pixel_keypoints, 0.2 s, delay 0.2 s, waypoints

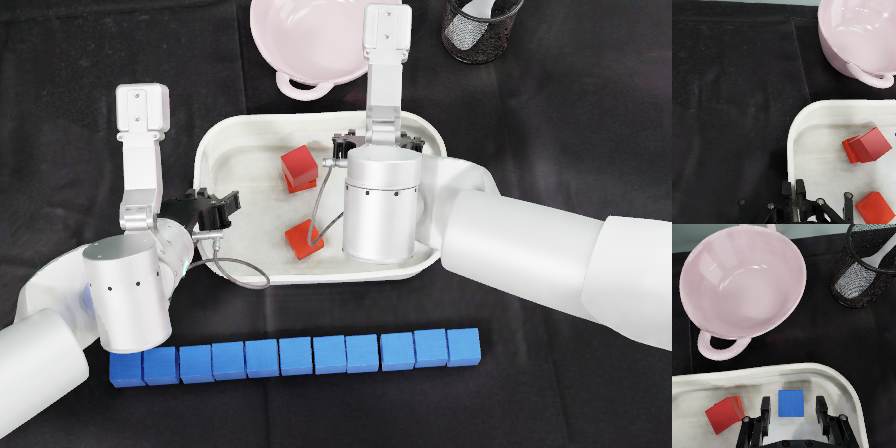R 42 -84 1114, 3 -26 96, 100 5 -2, 44. L -142 -25 1123, 10 -34 94, 99 -7 -13, 4. Camera 1110, 0 -35 -94

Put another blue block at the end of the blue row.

R541437538507397534572401534 L334524500372463500354464500
